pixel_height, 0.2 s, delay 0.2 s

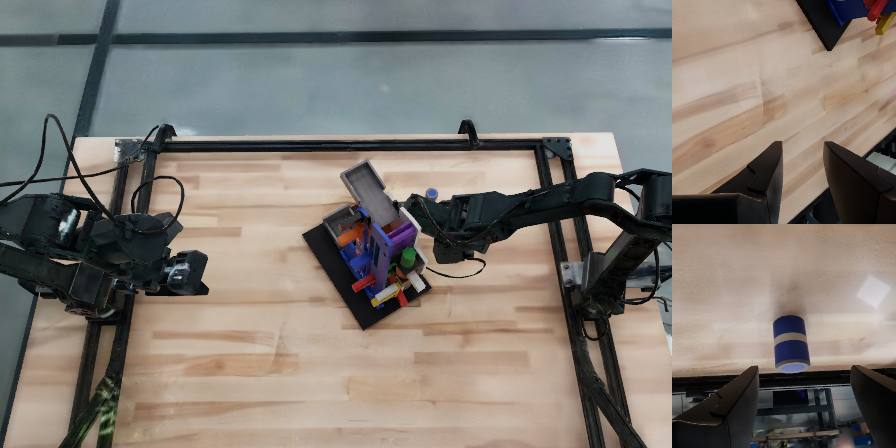R 187 976 503, -9 74 66, -100 -6 -8, 49. L -227 819 274, 59 80 -9, 78 -59 -20, 21. Camera 1041, -1 90 43, 100 1 0

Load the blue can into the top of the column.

R436204056505495495501 L197291221500500500499
